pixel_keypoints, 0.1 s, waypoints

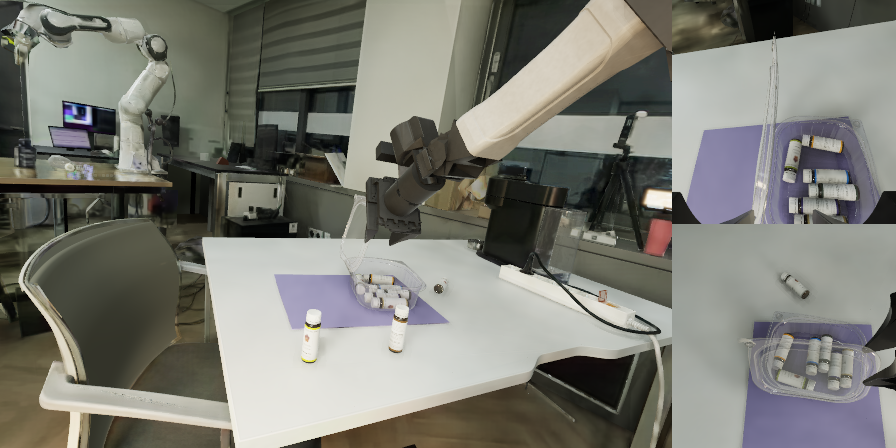R 86 32 652, -27 34 90, 96 12 24, 50. Camera 307, 12 -97 -20

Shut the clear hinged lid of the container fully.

R590501511538514506570539505
